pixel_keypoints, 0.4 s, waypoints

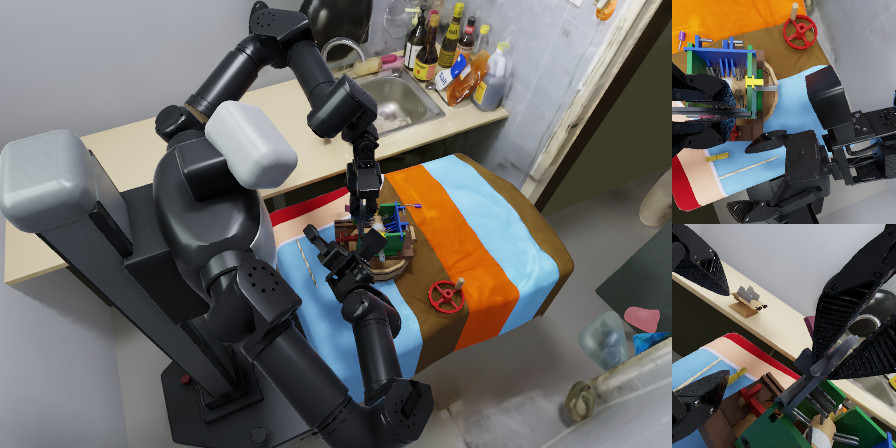R -45 23 1161, -33 -48 81, 66 50 56, 92. L 70 -16 1099, 3 72 69, -100 5 -1, 10. Camera 1146, 0 -57 -82

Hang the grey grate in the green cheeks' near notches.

R498547500 L527434514523490508530490508
